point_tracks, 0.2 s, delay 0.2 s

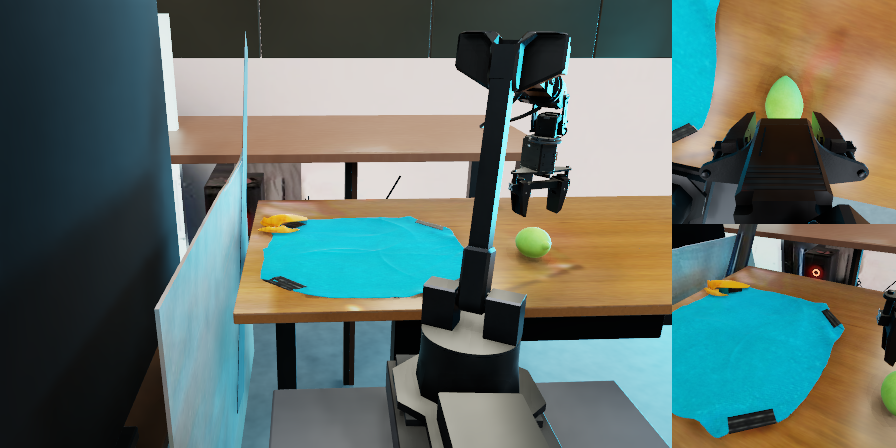R 302 -28 902, -1 95 33, 95 -9 31, 55. Camera 358, 0 -94 -34
0: (547.4, 125.7, 0.863)
1: (516.0, 207.6, 0.890)
2: (557.9, 203.4, 0.913)

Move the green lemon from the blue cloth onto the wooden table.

0: (547.3, 123.6, 0.859)
1: (515.7, 205.9, 0.889)
2: (558.6, 200.9, 0.912)
